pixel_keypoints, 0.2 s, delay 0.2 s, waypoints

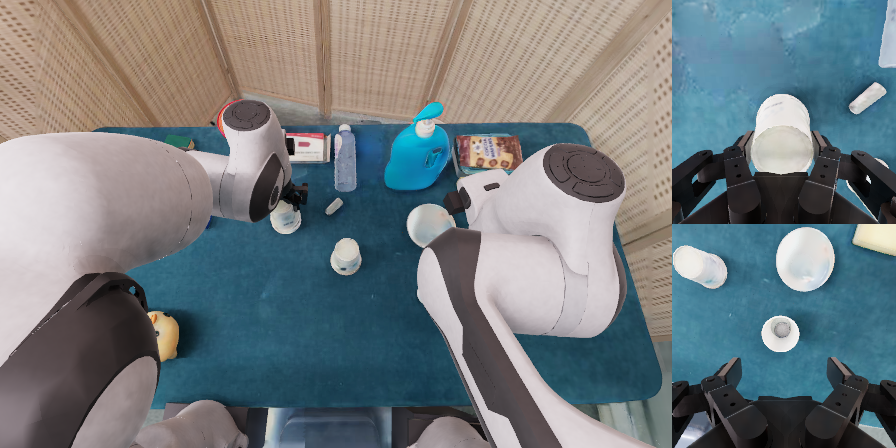R 221 71 625, 0 36 93, 96 -26 10, 85. L -125 -41 833, 1 37 93, 100 -2 -1, 56. Camera 849, 0 -37 -93

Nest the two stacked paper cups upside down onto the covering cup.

R654529501598573500654549501 L433417430459459440425459439
